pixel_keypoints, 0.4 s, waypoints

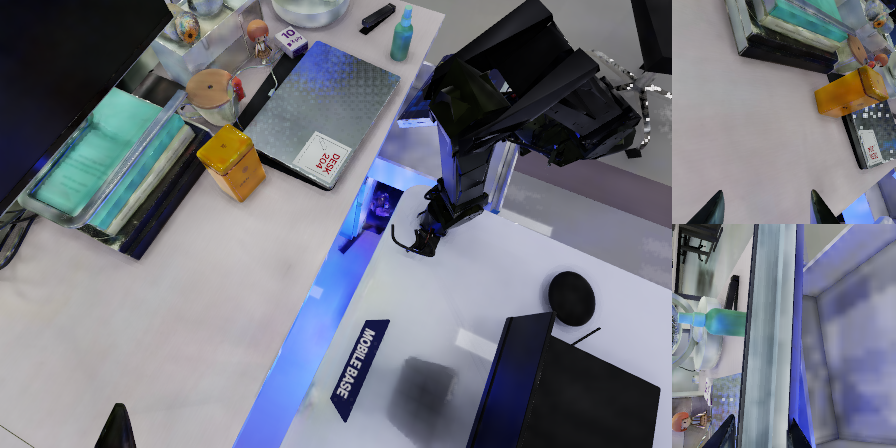R 299 -230 612, -28 -65 70, 43 57 70, 23. L -257 230 373, -23 -66 71, 53 -70 -48, 41. Camera 823, 0 -35 -94

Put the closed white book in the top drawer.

R671390642632334612633343587 L245921499284781502275811496
